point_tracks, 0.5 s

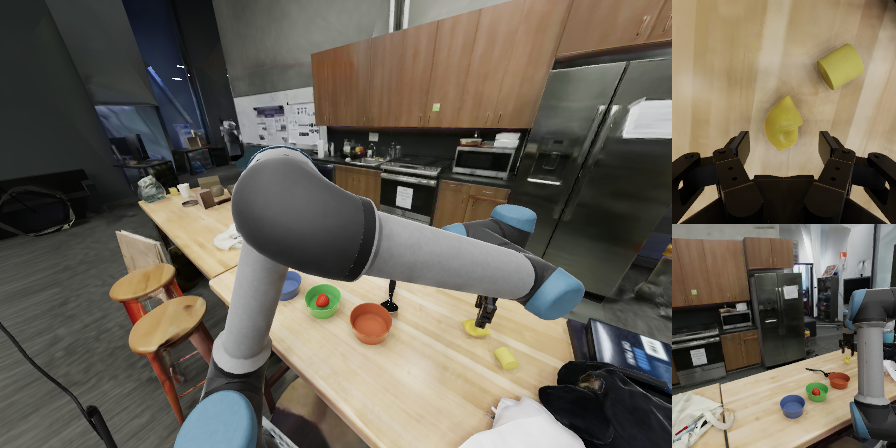R 388 241 595, 5 89 45, -49 41 -77, 62. Camera 576, -5 -89 -44
0: (492.3, 278.5, 0.542)
1: (480.1, 303.1, 0.627)
2: (480.6, 325.1, 0.564)

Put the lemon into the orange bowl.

0: (490.3, 284.4, 0.551)
1: (480.7, 308.6, 0.634)
2: (476.3, 329.0, 0.576)
